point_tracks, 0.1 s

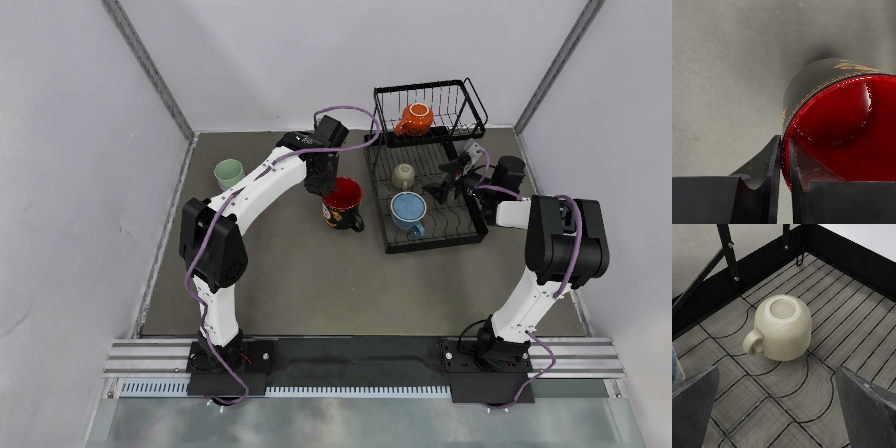R 274 -131 915, -76 -46 46, 63 -69 35, 81. L -33 -90 866, 8 2 100, 99 13 -8, 5. Camera 859, -3 -49 -87
0: (475.5, 195.1, 0.860)
1: (424.6, 189.1, 0.897)
2: (443.6, 165.7, 0.933)
10: (317.3, 183.5, 0.747)
11: (328.2, 190.5, 0.865)
12: (319.0, 189.3, 0.867)

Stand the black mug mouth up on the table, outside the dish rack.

0: (471.8, 197.5, 0.876)
1: (421.5, 193.5, 0.912)
2: (439.3, 170.0, 0.952)
10: (316.9, 182.6, 0.745)
11: (327.9, 189.5, 0.863)
12: (320.3, 188.6, 0.865)
